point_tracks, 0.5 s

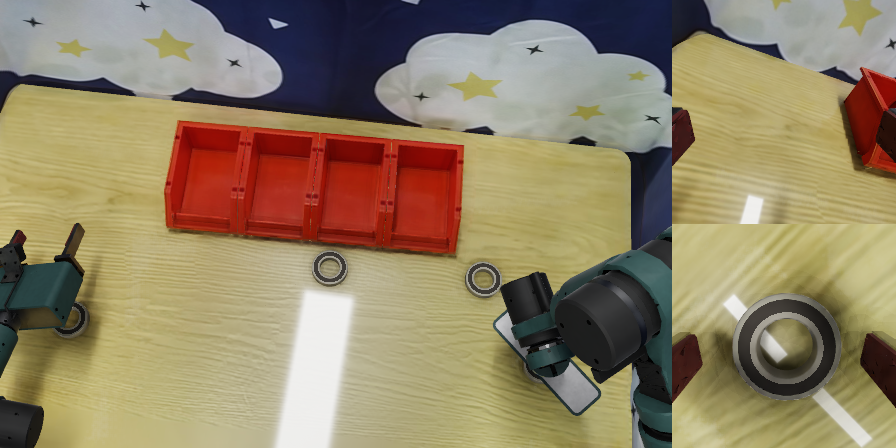R 295 195 1151, 22 18 96, 64 72 -28, 74. L -401 18 1121, 12 -73 67, 95 -10 -28, 86. Camera 1170, 0 -37 -93
0: (545.3, 358.9, 1.036)
1: (519.4, 335.5, 1.164)
2: (566.3, 386.2, 1.138)
10: (13.4, 306.2, 1.040)
11: (80.3, 233.6, 1.106)
12: (15.2, 240.8, 1.136)

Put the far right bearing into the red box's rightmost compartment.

0: (543.7, 360.1, 1.049)
1: (525.8, 345.7, 1.173)
2: (556.5, 378.8, 1.155)
10: (13.6, 306.1, 1.040)
11: (80.4, 233.5, 1.106)
12: (15.3, 240.8, 1.136)
